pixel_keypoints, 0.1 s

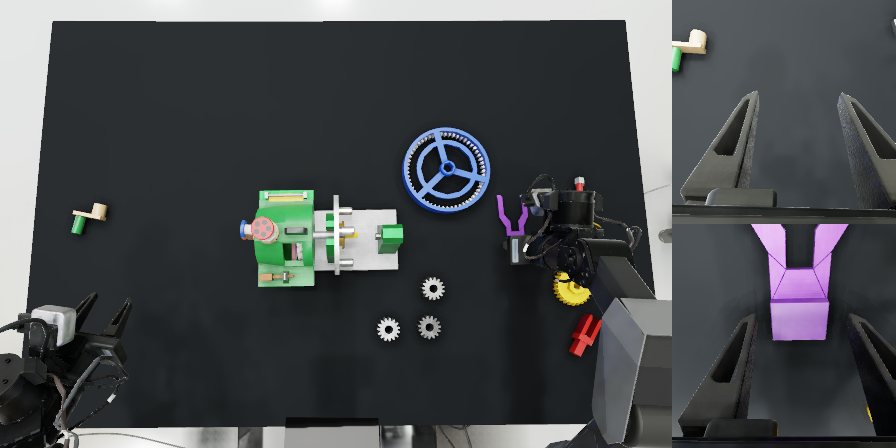R 350 40 832, 0 -4 100, 100 -4 0, 52. L -336 118 654, 12 -69 72, 99 15 -3, 46. Camera 853, 0 -14 -99

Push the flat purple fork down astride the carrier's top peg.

R713540511662532510702529510 L230732500298624500252614500
